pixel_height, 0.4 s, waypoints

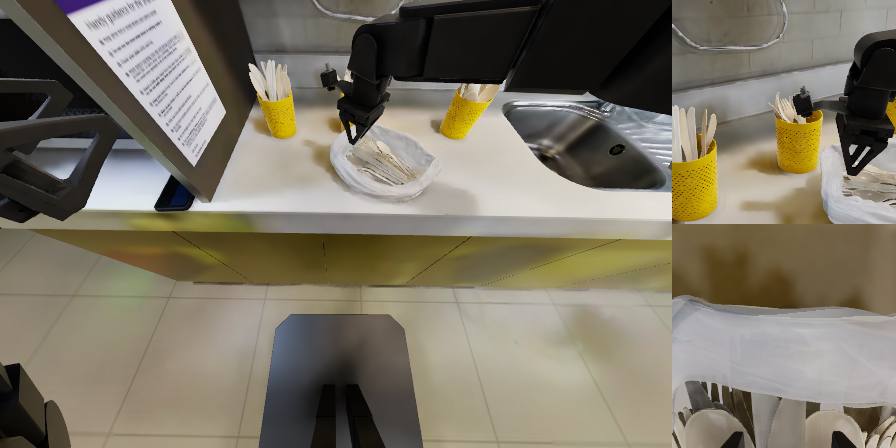R 50 281 409, -9 99 8, 61 -1 79, 29. L -240 97 177, 57 -4 82, 82 0 -57, 99. Base. Camera 363, 1 86 51, 100 -1 0

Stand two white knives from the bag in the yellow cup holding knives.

R355144060500500500501 L072110266499499499500 B500500500
